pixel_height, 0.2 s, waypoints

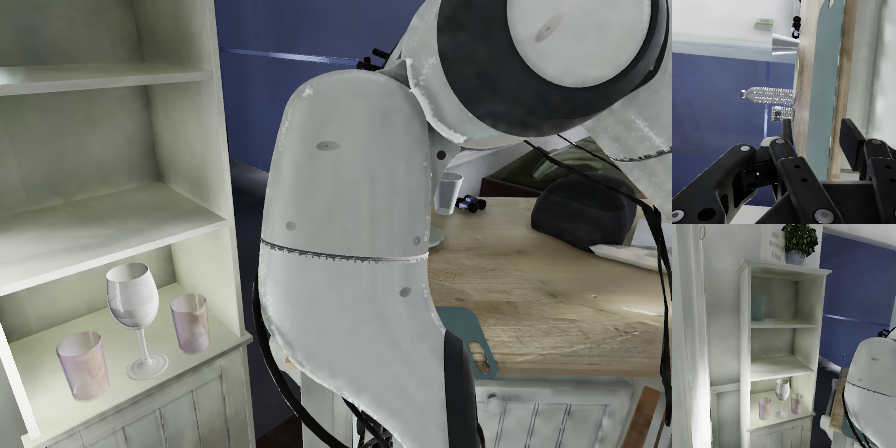R 67 462 445, 30 -2 95, 7 100 0, 40. Camera 496, 0 40 92, 100 0 0

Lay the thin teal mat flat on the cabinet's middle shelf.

R393402038501503506499
